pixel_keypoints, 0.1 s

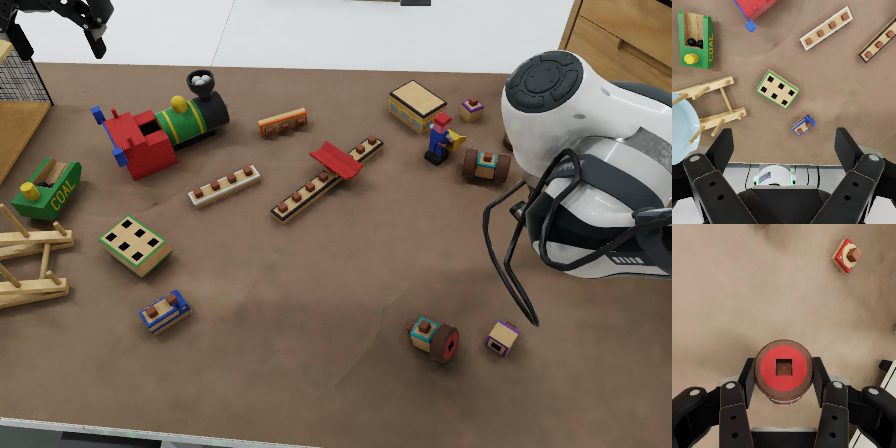R 333 -22 777, 40 34 85, 78 -61 -13, 51. L -323 -199 624, 6 64 77, 100 0 -7, 88. Camera 703, -4 -61 -79

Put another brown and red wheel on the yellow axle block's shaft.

R724434478716490481730465492
